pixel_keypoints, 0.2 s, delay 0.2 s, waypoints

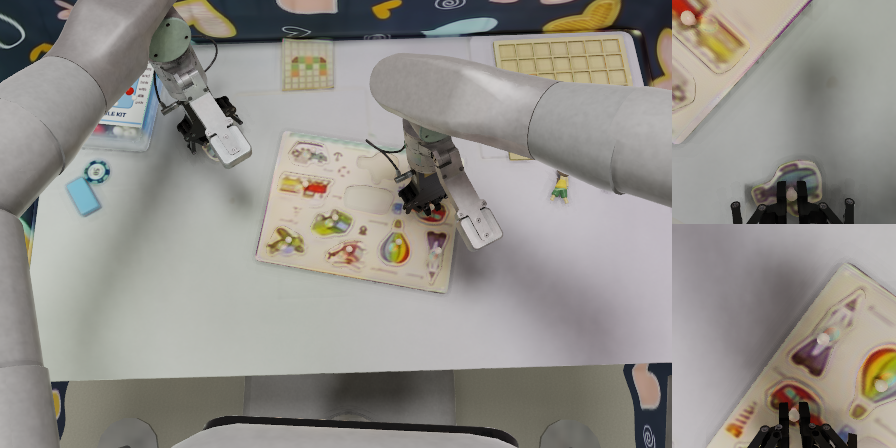R 144 -29 859, 18 45 88, -89 45 -5, 9. L -188 -135 895, 11 41 90, -81 56 -15, 9. Camera 839, -1 -28 -96

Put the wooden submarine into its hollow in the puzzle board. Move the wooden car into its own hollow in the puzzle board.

R591411505606466504582484503 L355299490376376492387365491
